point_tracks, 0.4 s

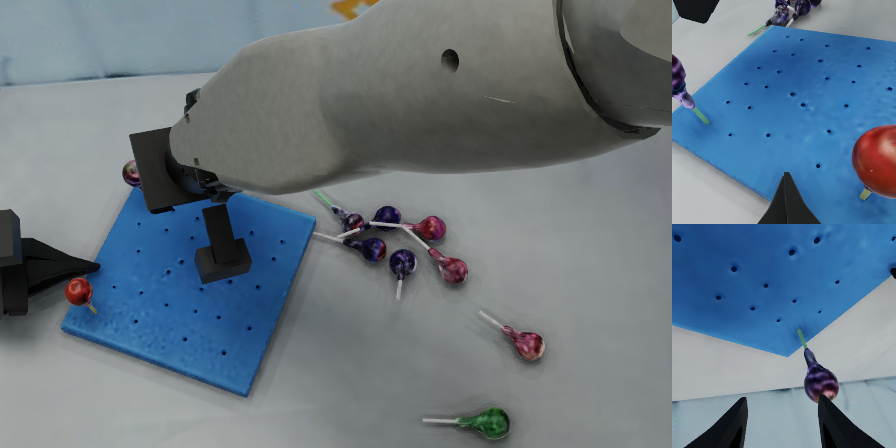R -152 -47 778, -37 8 92, -90 22 -38, 43. L -249 44 811, 88 0 48, 18 93 -32, 0. Camera 770, 0 -45 -89
0: (206.0, 154.6, 0.667)
1: (209.4, 168.1, 0.790)
2: (145.5, 181.3, 0.766)
10: (-45.2, 271.4, 0.753)
11: (88.0, 277.3, 0.808)
12: (86.4, 258.3, 0.814)

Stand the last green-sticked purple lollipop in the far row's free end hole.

0: (270.8, 154.5, 0.678)
1: (272.4, 177.7, 0.801)
2: (213.5, 201.2, 0.779)
10: (-47.0, 271.5, 0.754)
11: (85.8, 278.7, 0.810)
12: (84.3, 259.9, 0.816)
